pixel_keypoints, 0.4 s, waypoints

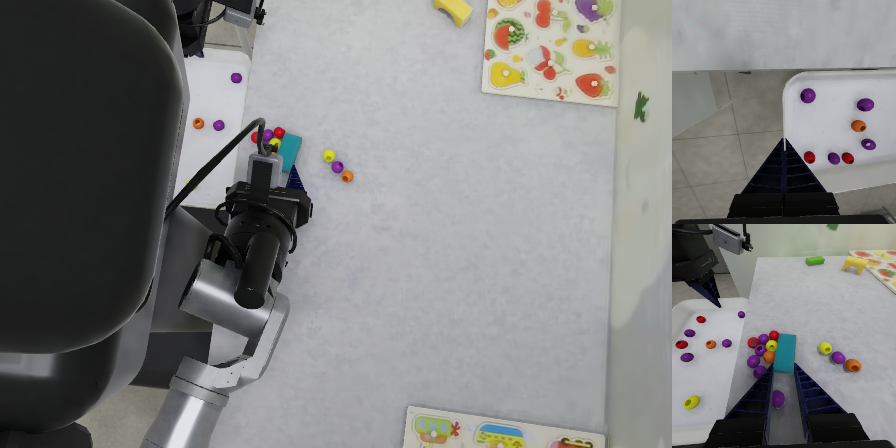R -83 -87 936, 12 -70 71, 99 14 -2, 30. L -226 -288 1015, 7 30 95, -11 95 -30, 2. Camera 923, 0 -17 -98

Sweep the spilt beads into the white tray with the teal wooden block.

R423478504422399503435398505 L344177500366252501368239499
